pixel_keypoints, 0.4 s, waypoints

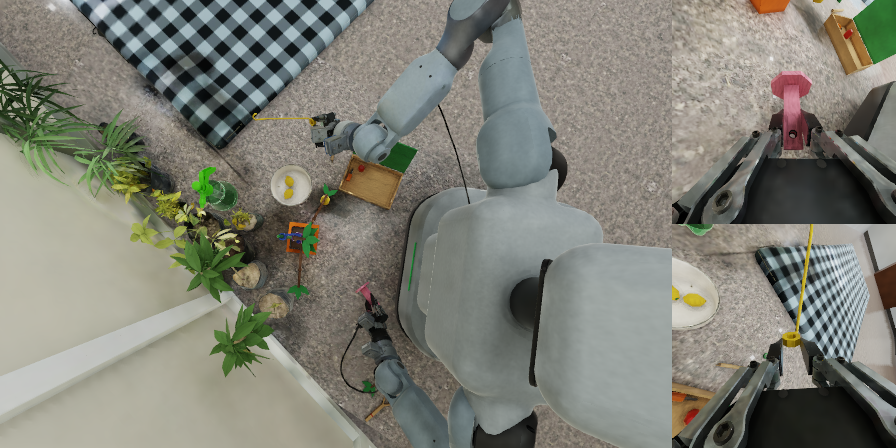R -70 -332 1018, -55 -43 72, -11 -81 -57, 24. L 124 271 1159, -14 -64 75, 66 -63 -42, 21. Camera 1251, -1 -6 -100

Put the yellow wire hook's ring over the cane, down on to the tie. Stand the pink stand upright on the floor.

R500383464469373430467365439 L530642488526601501524607495
